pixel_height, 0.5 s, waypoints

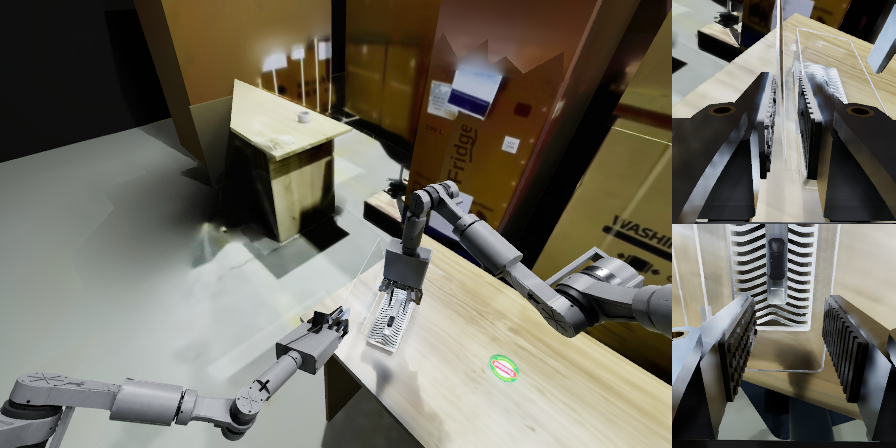R 163 689 507, 0 100 0, 91 0 -42, 36. L 18 682 472, 50 37 78, 87 -23 -44, 12. Base. Camera 838, 0 64 77, 100 0 0

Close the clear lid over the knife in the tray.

R427293221501500499501 L342314155500500500502 B500500500
